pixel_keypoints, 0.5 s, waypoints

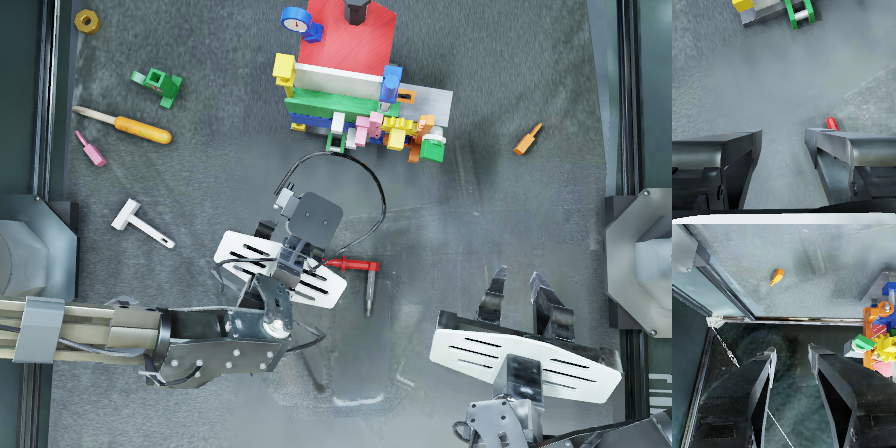R 185 59 498, 27 -58 77, -96 -21 18, 25. L -65 11 653, 3 -47 88, 89 41 19, 31. Camera 719, -1 -8 -100

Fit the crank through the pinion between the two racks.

R683731500705594499656577501 L470614534499543525458536540
